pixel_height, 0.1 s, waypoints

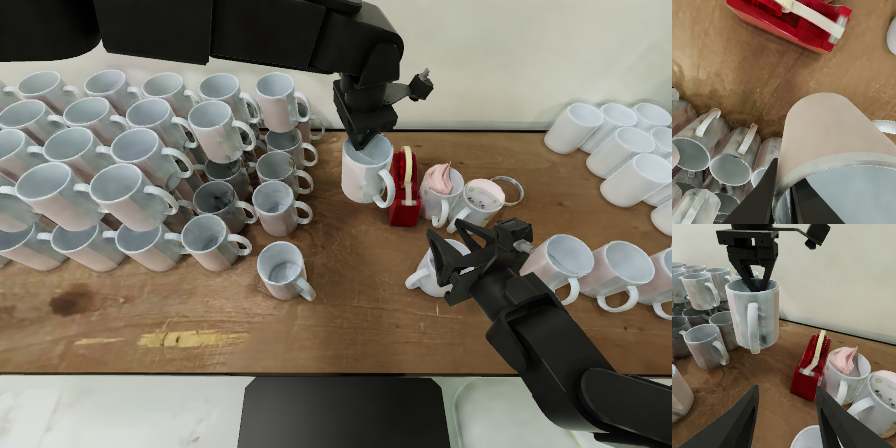R 162 381 208, -35 23 91, 93 -1 36, 44. L 40 372 376, -2 100 4, 32 5 -95, 9. Base. Camera 593, 0 87 50, 100 0 0

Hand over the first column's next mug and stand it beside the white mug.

R435228216501498501501 L372148223500510500491 B500500500
